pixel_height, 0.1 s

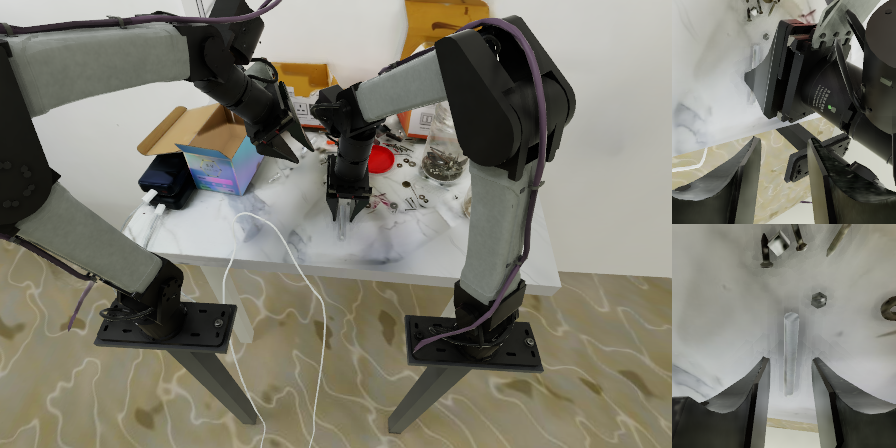R 26 551 465, -10 99 8, 99 10 -1, 29. L -55 402 485, 55 78 30, 79 -61 12, 32. Camera 571, 2 78 62, 100 -2 0

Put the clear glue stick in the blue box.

R343217008498502500501 L300150168500500500499
